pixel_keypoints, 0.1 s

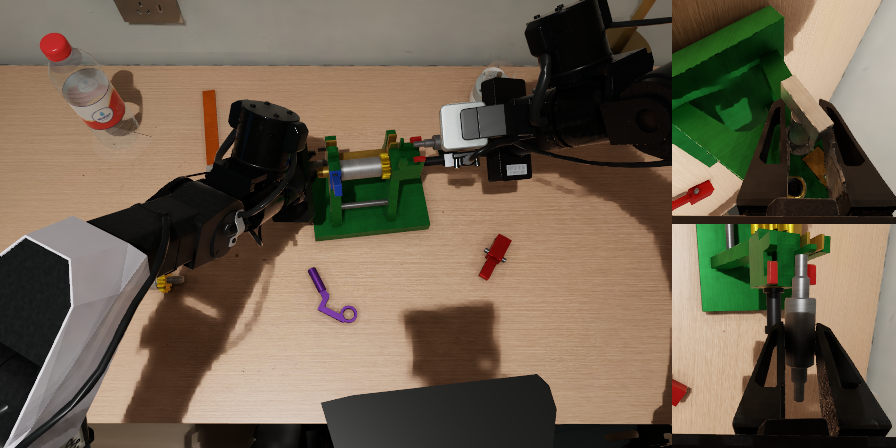R 140 -98 593, -54 1 84, -9 -99 -5, 18. L -34 -79 673, 32 -32 89, -10 -95 -30, 20. Camera 683, 0 -37 -93

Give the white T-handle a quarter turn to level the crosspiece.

R709348500619389500618363501 L438472503471395489474432496
